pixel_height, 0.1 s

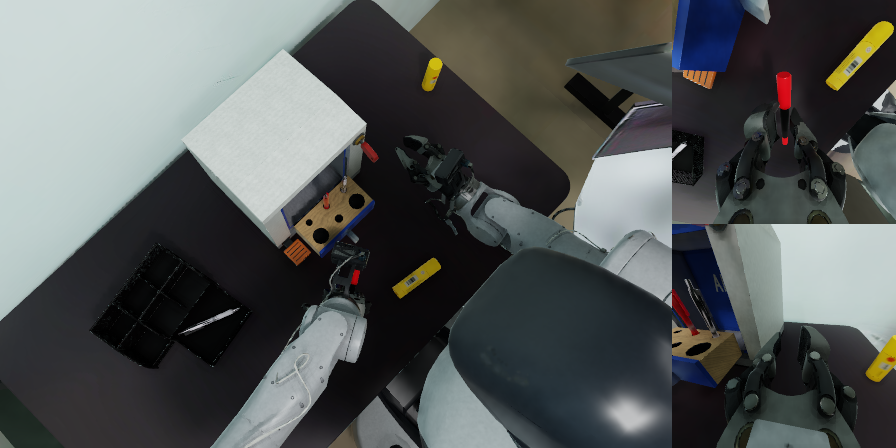R 139 1184 398, -79 -17 59, 60 3 80, 24. L 31 1239 97, 14 93 35, 96 -5 -26, 13. Camera 1334, 0 98 19, 100 0 0

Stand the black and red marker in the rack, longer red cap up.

R410137140498505496501 L349289104507497496494
